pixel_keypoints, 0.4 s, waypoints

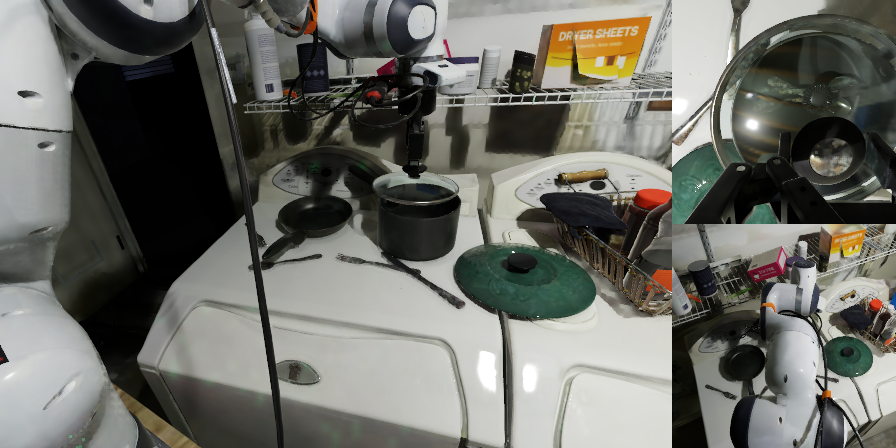R 167 -125 716, 7 86 51, 18 -51 84, 54. Camera 460, -6 -86 -50

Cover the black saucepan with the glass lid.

R582345514579432540578423491
